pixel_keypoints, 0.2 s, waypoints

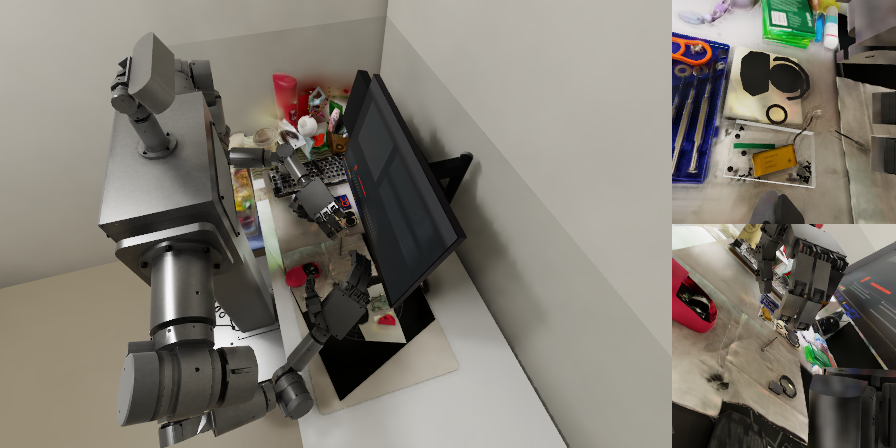R -6 141 905, -25 -52 82, -94 33 -8, 110, tips -62 -34 151, -95 -159 147, -70 -178 144, -6 -90 64. L -28 2 1118, 16 44 88, 82 44 -37, 60, tips -58 77 133, -68 143 127, -46 168 130, -11 105 32. Camera 973, 0 -57 -82

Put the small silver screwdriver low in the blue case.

R511624497522564498475590497t500500500i500501500m500500500r500500500 L486476497502511496481494497t500498501i499502501m499503500
